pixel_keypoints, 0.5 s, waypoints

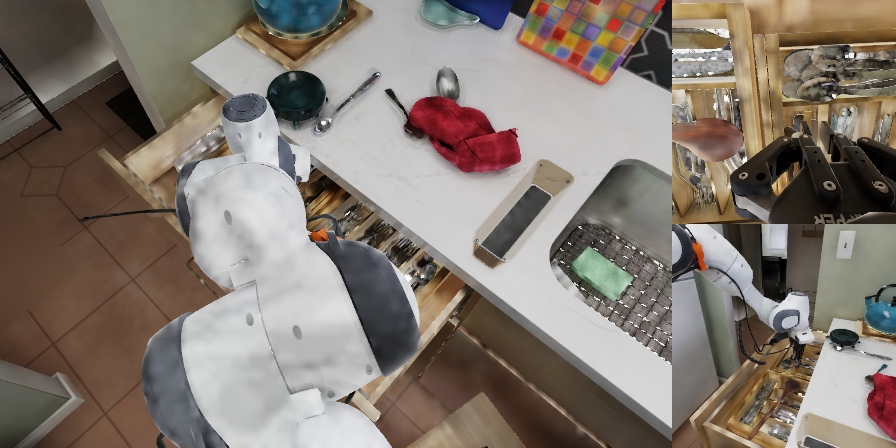R -132 -31 990, 2 43 90, -70 -64 32, 20. Camera 952, -2 -49 -87

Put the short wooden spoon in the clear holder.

R435451533448499530434480531
